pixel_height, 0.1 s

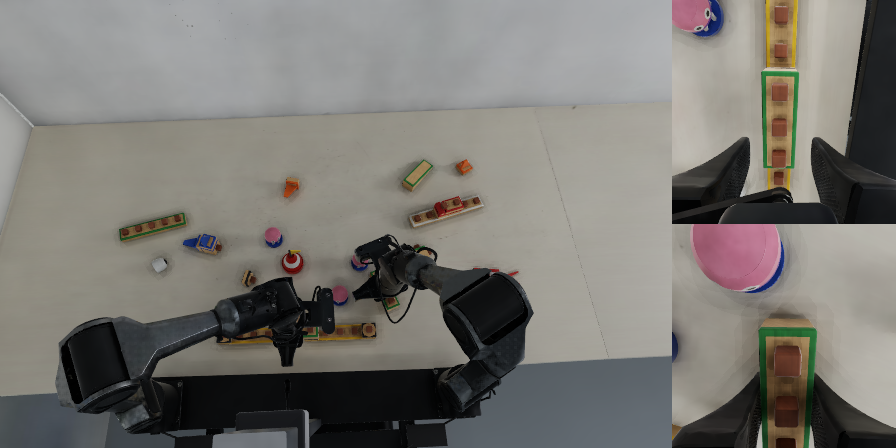R 119 992 265, -2 100 4, 92 0 38, 31. L -85 906 163, 1 100 1, 4 1 -100, 46. Camera 1013, 1 92 40, 100 -1 0

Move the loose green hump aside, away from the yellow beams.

R385288029500500500469 L291327108500500499501
